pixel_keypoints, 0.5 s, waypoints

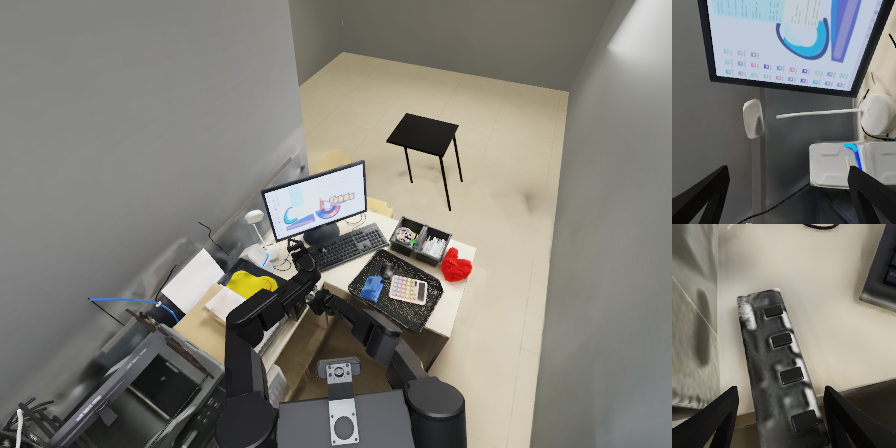R -105 342 1441, -59 2 81, 64 -59 49, 57. L -177 98 1309, -51 -50 70, 20 72 66, 81. Camera 1316, -3 -66 -75

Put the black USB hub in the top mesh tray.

R492617500472617502482602498 L470561500461548503454521497
